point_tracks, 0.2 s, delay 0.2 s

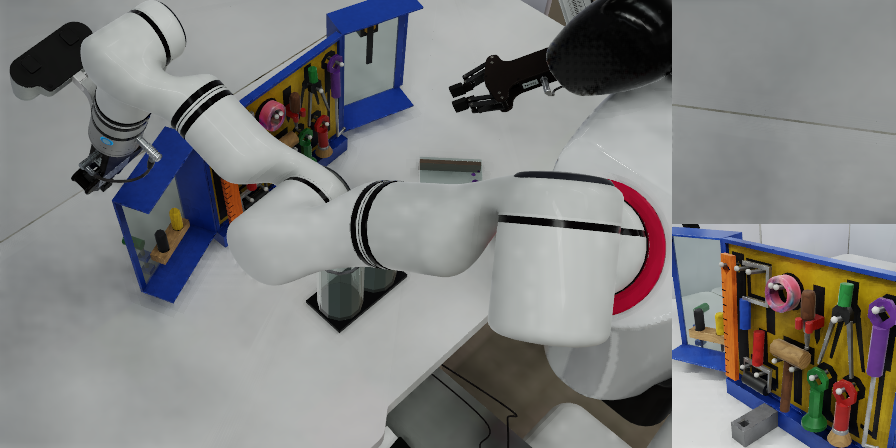R 176 -180 1246, -91 30 30, -6 -80 60, 22. L -284 -52 1074, -33 34 88, 62 -63 47, 0. Camera 1050, 0 -60 -80
0: (543.7, 67.0, 1.210)
1: (462.9, 107.6, 1.234)
2: (458.5, 86.3, 1.259)
10: (114.0, 139.7, 0.969)
11: (109.0, 176.4, 1.079)
12: (96.8, 186.3, 1.069)

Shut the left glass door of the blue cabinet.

0: (543.8, 67.0, 1.210)
1: (462.9, 107.4, 1.234)
2: (458.6, 86.5, 1.259)
10: (128.0, 147.2, 0.961)
11: (121.6, 183.3, 1.072)
12: (109.4, 193.4, 1.062)
